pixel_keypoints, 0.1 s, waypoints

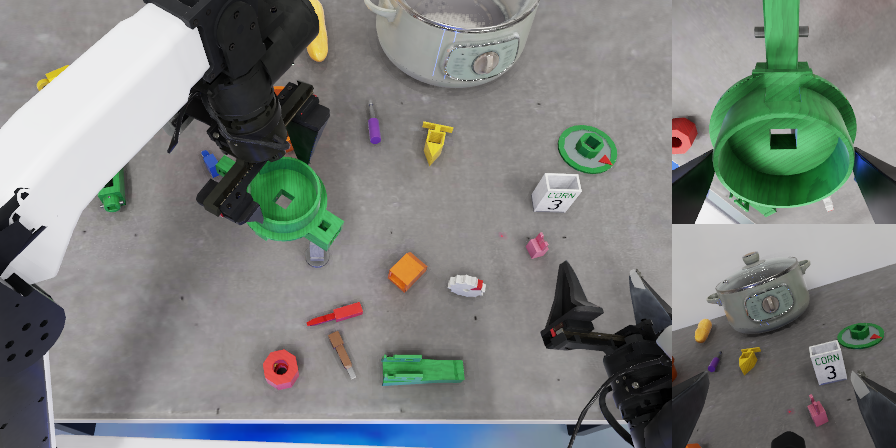R 279 56 587, -6 -81 59, 93 16 32, 88. L -60 -40 614, 15 49 86, 55 -77 34, 84. Camera 706, 2 -46 -89

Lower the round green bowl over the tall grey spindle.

R807746500 L423340495467412487444482503
